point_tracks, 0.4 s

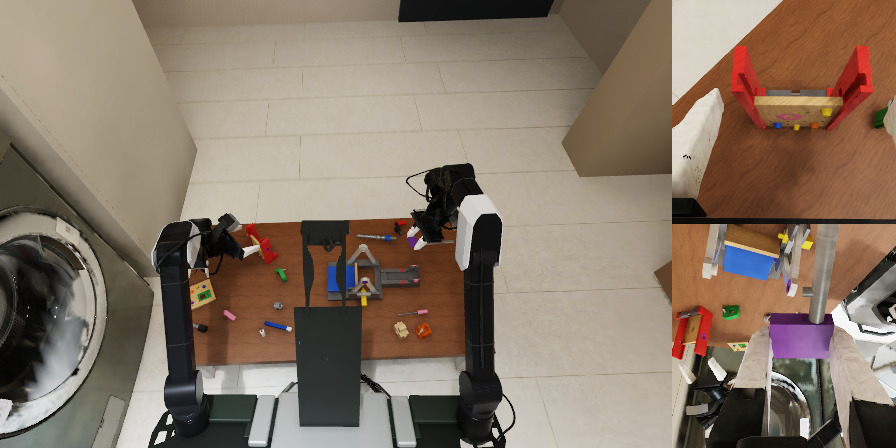R 219 47 1050, -34 63 70, 34 78 -53, 33. L -291 44 1221, 65 -20 73, 67 61 -43, 100. Camera 1455, -2 -57 -82
0: (437.0, 213.1, 0.966)
1: (410.2, 233.5, 1.064)
2: (418.6, 248.6, 1.036)
10: (213.7, 246.7, 1.134)
11: (257.3, 249.3, 1.196)
12: (236.4, 226.3, 1.247)

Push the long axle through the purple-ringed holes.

0: (437.6, 214.1, 0.965)
1: (413.3, 239.0, 1.054)
2: (416.4, 244.8, 1.043)
10: (213.7, 246.7, 1.134)
11: (257.4, 249.4, 1.195)
12: (236.3, 226.2, 1.247)
